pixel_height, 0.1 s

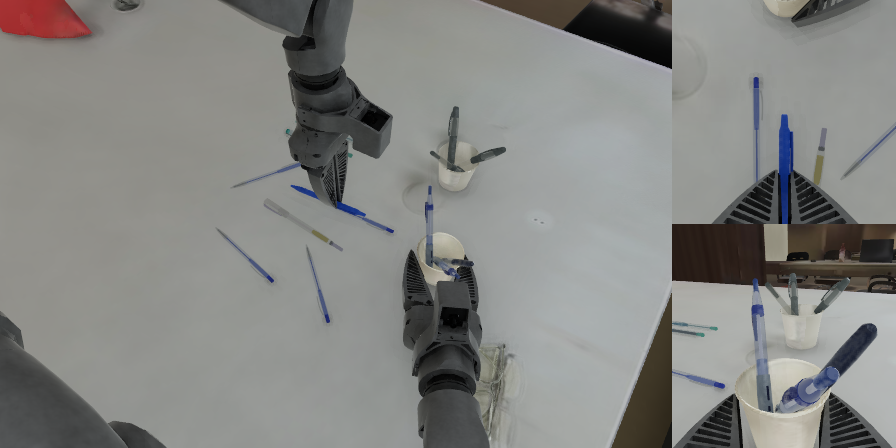R 154 795 513, 8 31 95, 100 0 -8, 67. L -4 758 607, 7 100 -2, -49 2 -87, 6. Camera 825, 0 81 59, 100 0 0

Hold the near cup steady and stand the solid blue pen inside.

R437262030500500500499 L338205076496504485496
